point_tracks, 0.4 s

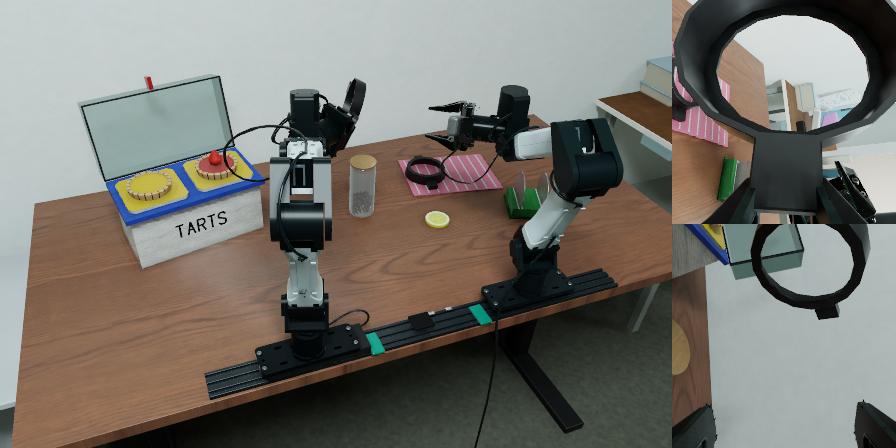R 222 -234 1338, -94 -18 28, 8 -94 -33, 61. L 34 -224 1283, 56 -35 75, 33 -73 -59, 26. Camera 922, 0 -79 -61
0: (485.1, 129.2, 1.305)
1: (429.8, 139.7, 1.351)
2: (434.6, 104.5, 1.324)
10: (319.8, 135.4, 1.193)
11: (355.2, 113.6, 1.269)
12: (348.1, 131.0, 1.296)

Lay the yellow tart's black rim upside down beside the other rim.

0: (448.2, 100.0, 1.377)
1: (396.3, 114.0, 1.408)
2: (398.5, 82.4, 1.358)
10: (307.4, 143.7, 1.204)
11: (349.6, 119.7, 1.260)
12: (349.4, 132.6, 1.279)
